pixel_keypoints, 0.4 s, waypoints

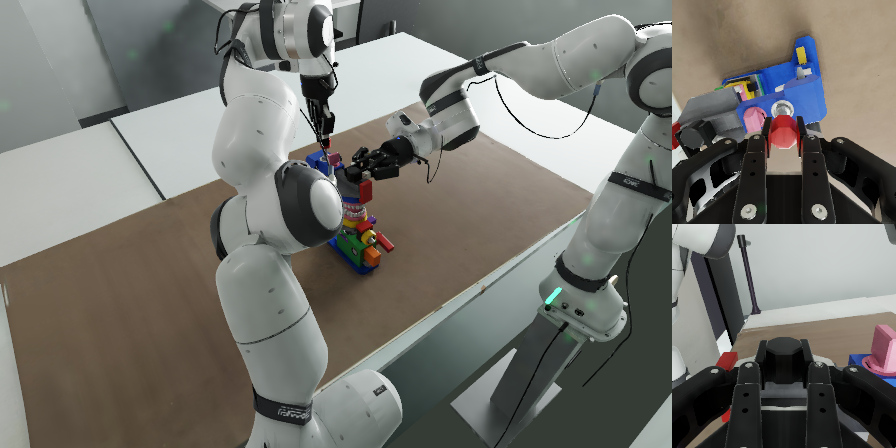R 40 -117 965, -80 43 -42, -60 -46 66, 29. L -32 -208 1011, 7 78 63, -36 -57 74, 26. Camera 868, 0 -71 -70

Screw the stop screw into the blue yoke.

R555397500520428510515423490 L482303501483367504491381497
